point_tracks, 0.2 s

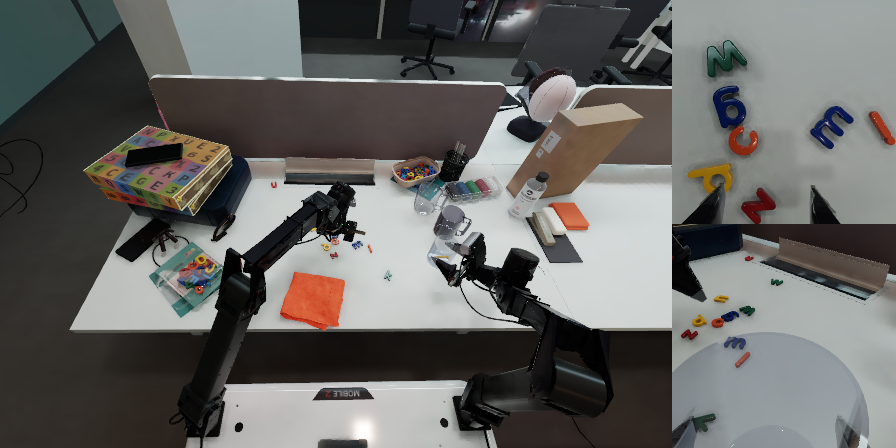R 290 76 809, -70 -41 59, 71 -54 46, 65. L 12 28 909, 18 26 95, 94 22 -24, 38. Camera 817, 3 -62 -79
0: (486.7, 274.6, 0.739)
1: (434.2, 261.3, 0.790)
2: (451.1, 243.2, 0.829)
10: (332.5, 222.7, 0.795)
11: (349.1, 235.3, 0.902)
12: (331.1, 231.0, 0.916)

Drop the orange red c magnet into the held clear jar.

0: (486.8, 274.6, 0.738)
1: (438.4, 256.7, 0.799)
2: (447.2, 247.3, 0.819)
10: (332.3, 224.9, 0.807)
11: (345.9, 238.0, 0.916)
12: (327.7, 234.2, 0.926)
